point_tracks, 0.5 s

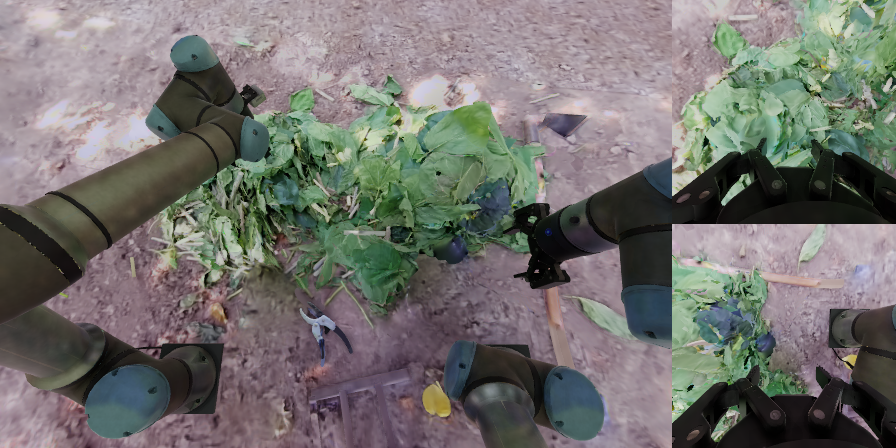R 365 63 550, 0 34 94, -1 94 -34, 88. L -226 -224 790, 15 30 94, 69 65 -31, 71. Camera 1041, 0 -34 -94
0: (558.8, 237.4, 0.437)
1: (507.5, 229.6, 0.568)
2: (518.9, 280.8, 0.532)
10: (239.7, 121.5, 0.676)
11: (269.0, 157.0, 0.775)
12: (250.3, 139.7, 0.804)

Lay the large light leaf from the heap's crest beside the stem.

0: (558.7, 237.3, 0.437)
1: (507.5, 229.7, 0.568)
2: (518.9, 280.7, 0.532)
10: (238.7, 121.8, 0.671)
11: (262.9, 152.5, 0.778)
12: (254.7, 145.0, 0.791)
